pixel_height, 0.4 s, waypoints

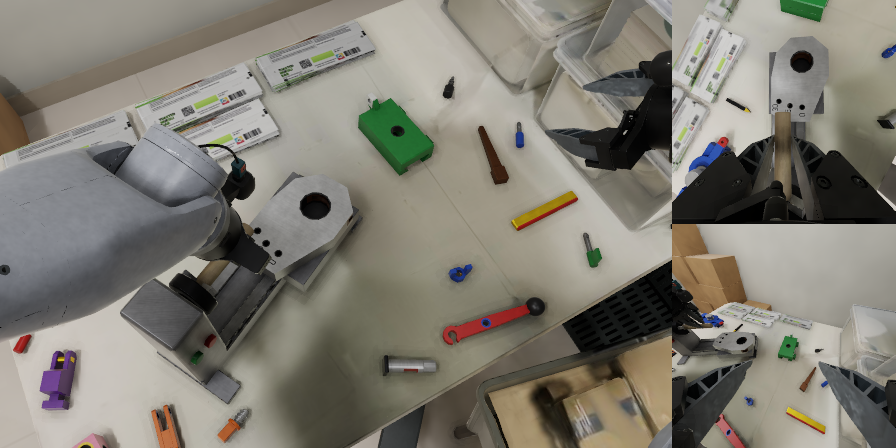R 269 513 409, -62 56 55, 65 -1 76, 82. L -135 658 304, 5 96 26, 84 11 -54, 19. Camera 809, 0 89 46, 100 0 0

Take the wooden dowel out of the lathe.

L234242155503501499481
